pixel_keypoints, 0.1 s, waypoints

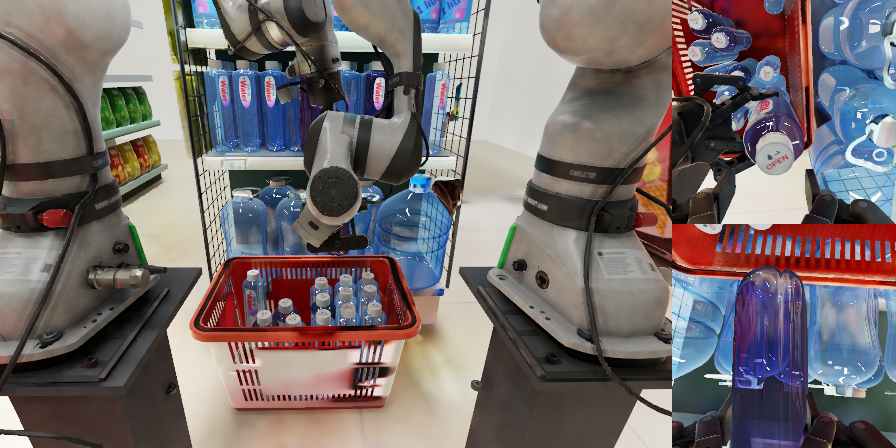R -3 -34 832, 0 4 100, -100 7 0, 58. L 6 -156 783, 20 90 38, 7 -40 91, 61. Camera 735, 1 -92 -39

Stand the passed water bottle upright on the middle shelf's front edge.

R500469497508473497492475497 L490321506501397500500408507
